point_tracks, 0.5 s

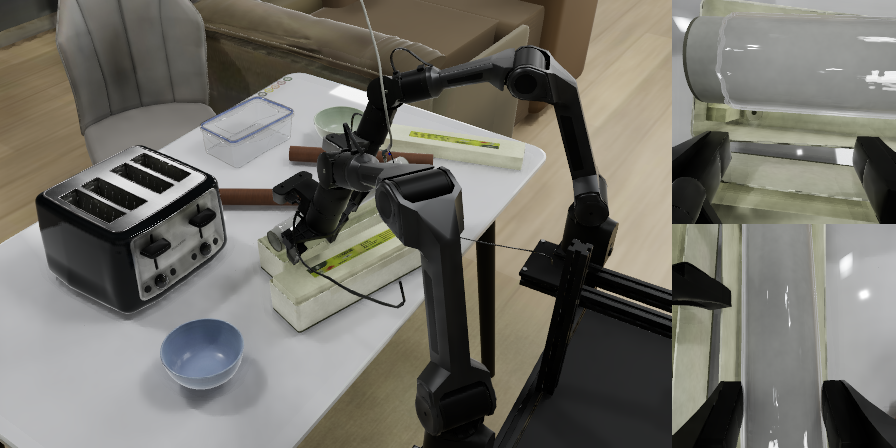R 13 -50 1460, -36 88 30, -64 -47 60, 42. L -43 39 1384, -24 57 78, 73 -43 53, 71. Camera 939, 0 -80 -60
0: (366.1, 140.3, 1.424)
1: (353.2, 205.1, 1.441)
2: (332.3, 190.5, 1.479)
10: (327.5, 206.1, 1.290)
11: (330.7, 234.4, 1.408)
12: (293.4, 256.6, 1.359)

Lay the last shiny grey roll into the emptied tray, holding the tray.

0: (365.8, 149.4, 1.424)
1: (352.4, 212.4, 1.448)
2: (337.2, 201.7, 1.478)
10: (327.4, 210.0, 1.294)
11: (331.1, 238.9, 1.412)
12: (294.2, 261.1, 1.363)
